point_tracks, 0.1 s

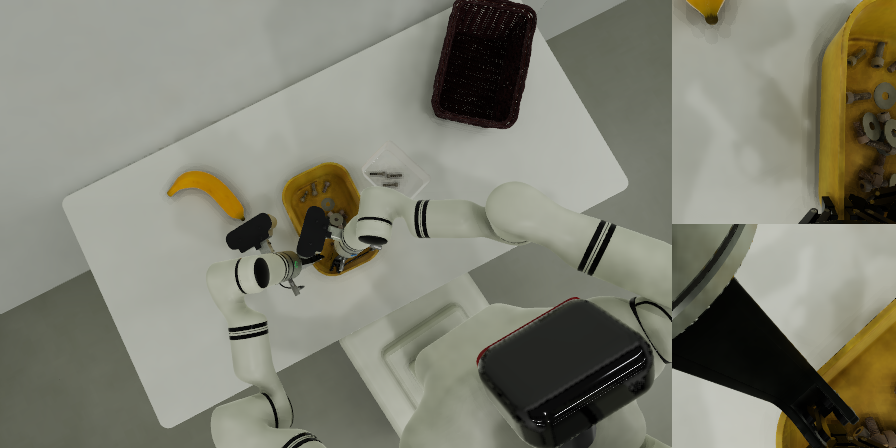R -4 78 987, -22 26 94, 24 -92 31, 0. L -52 81 954, 29 1 96, 85 -47 -25, 9. Camera 1007, 0 -10 -99
0: (346.7, 246.5, 0.874)
1: (333.3, 261.5, 0.984)
2: (335.3, 253.4, 0.990)
10: (292.5, 264.4, 0.839)
11: (318.3, 257.2, 0.951)
12: (307.6, 262.9, 0.958)

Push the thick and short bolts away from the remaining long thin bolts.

0: (347.7, 244.1, 0.874)
1: (334.4, 259.3, 0.984)
2: (336.4, 251.2, 0.990)
10: (292.3, 264.4, 0.839)
11: (317.5, 257.6, 0.951)
12: (308.3, 262.5, 0.957)
